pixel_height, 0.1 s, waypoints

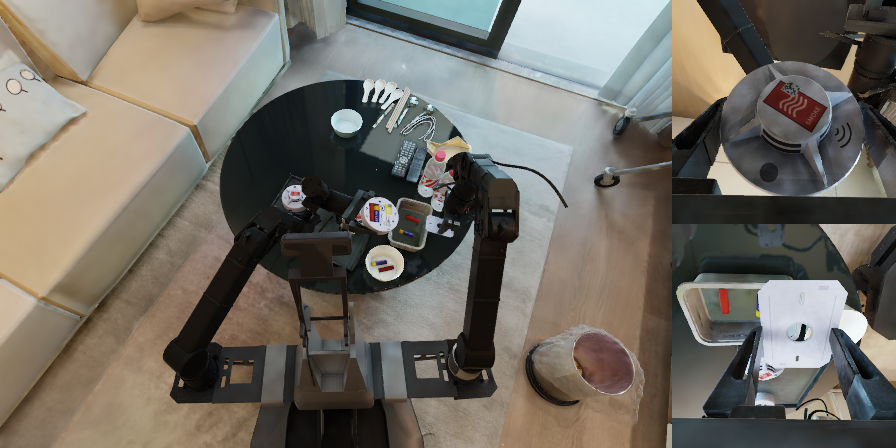R 299 958 504, -15 99 -9, -23 -12 -97, 51. L 110 860 472, 88 -16 -45, 47 10 88, 96. Camera 1129, 0 88 47, 100 0 0

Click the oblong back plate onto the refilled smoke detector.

R436219210503502496460 L379217271500500500459
